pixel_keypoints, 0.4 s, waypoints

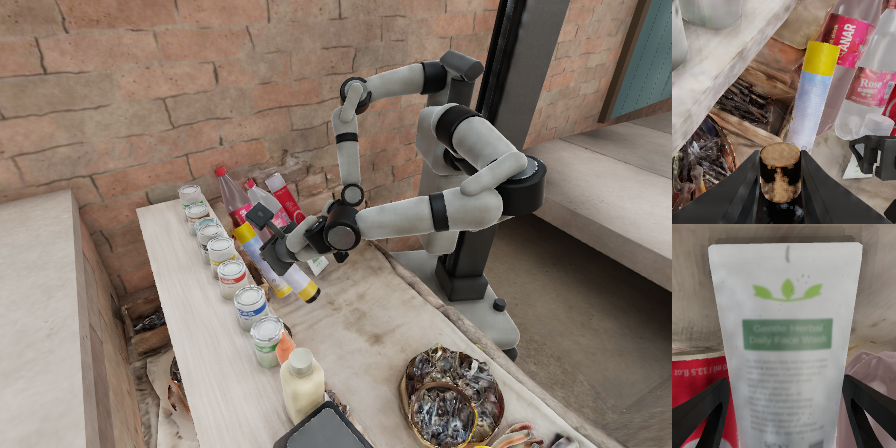R -90 79 1118, -45 54 71, -51 50 -70, 73. L -151 58 791, -58 10 81, 56 -67 49, 25. Camera 770, 0 -83 -56

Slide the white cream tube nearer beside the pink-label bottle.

R493498475485516481466542474 L459535501436533493430543508
